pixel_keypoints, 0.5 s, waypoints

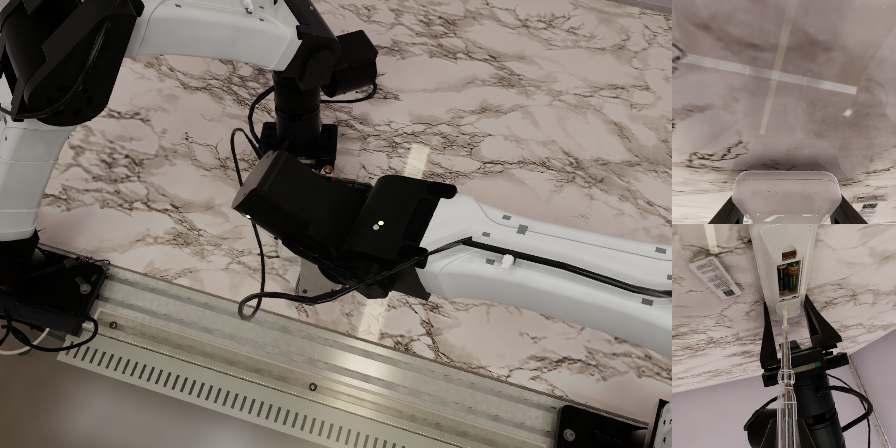R -17 -37 617, -15 -32 93, -97 -14 -21, 12. L -51 -55 770, -2 69 72, 100 4 -1, 51. Camera 701, 2 -40 -92

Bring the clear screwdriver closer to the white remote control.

R484520528484463518467460524 L460346506476450506443445504
